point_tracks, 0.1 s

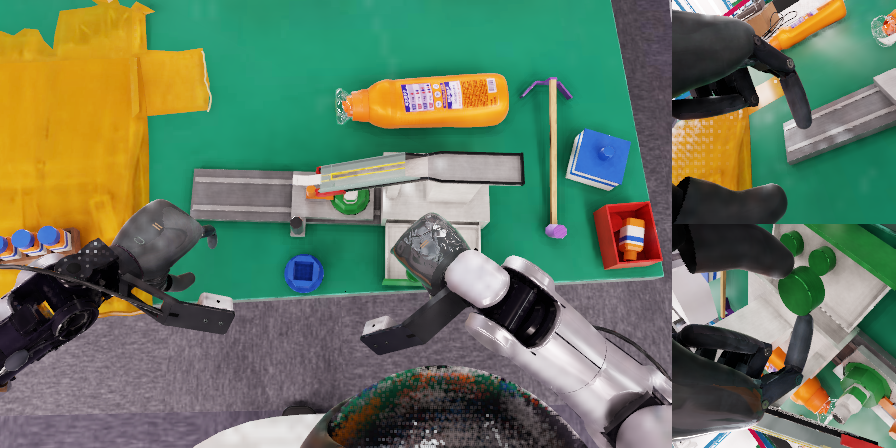R 121 70 883, 10 15 98, -66 -73 18, 28, tips 26 125 113, 34 127 152, 23 95 76, -2 102 77, -25 106 74. L -197 51 866, 16 24 96, -51 85 -12, 45, tips 48 -119 121, 48 -137 149, 20 -97 66, 0 -104 68, -17 -108 66. Camera 985, 0 -24 -97
0: (420.0, 264.4, 0.765)
1: (428.2, 283.4, 0.878)
2: (406.3, 259.6, 0.887)
3: (0.026, 0.125, 0.113)
4: (0.034, 0.127, 0.152)
5: (0.023, 0.095, 0.076)
6: (-0.002, 0.102, 0.077)
7: (-0.025, 0.106, 0.074)
10: (164.7, 241.8, 0.751)
11: (188.6, 278.1, 0.862)
12: (212.5, 239.8, 0.870)
13: (0.048, -0.119, 0.121)
14: (0.048, -0.137, 0.149)
15: (0.020, -0.097, 0.066)
16: (0.000, -0.104, 0.068)
17: (-0.017, -0.108, 0.066)

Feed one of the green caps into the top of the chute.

0: (427.0, 251.9, 0.730)
1: (432.5, 272.2, 0.844)
2: (411.8, 249.7, 0.852)
4: (0.034, 0.128, 0.152)
10: (164.8, 241.8, 0.751)
11: (187.9, 279.5, 0.861)
12: (213.6, 238.5, 0.870)
13: (0.048, -0.119, 0.120)
